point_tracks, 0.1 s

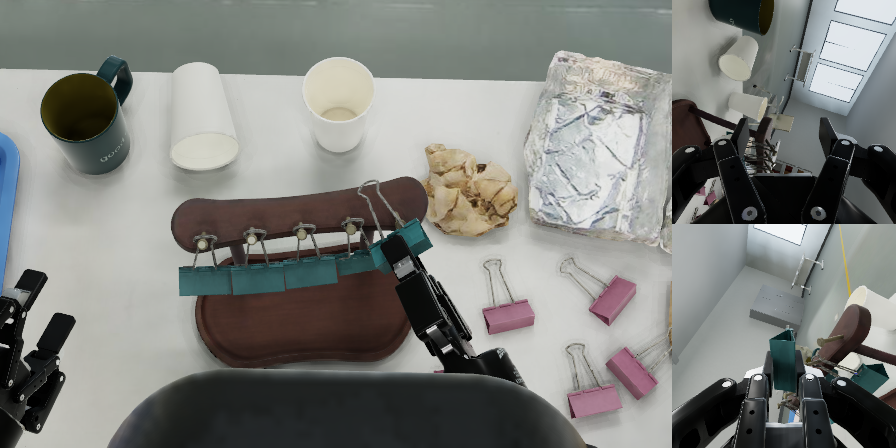R 56 26 964, -46 -84 28, 27 17 95, 21. L -255 67 975, 33 -78 53, -15 -60 -79, 67. Camera 1149, 0 -35 -94
0: (467.9, 373.5, 0.930)
1: (394.6, 250.1, 0.944)
2: (404.7, 256.6, 0.983)
10: (-19.3, 417.9, 0.911)
11: (30.8, 272.0, 0.940)
12: (66.0, 325.8, 1.009)

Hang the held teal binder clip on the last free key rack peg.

0: (468.3, 375.9, 0.933)
1: (402.7, 252.3, 0.959)
2: (406.6, 256.5, 0.978)
10: (-19.8, 417.6, 0.911)
11: (30.2, 271.6, 0.940)
12: (65.4, 325.4, 1.009)
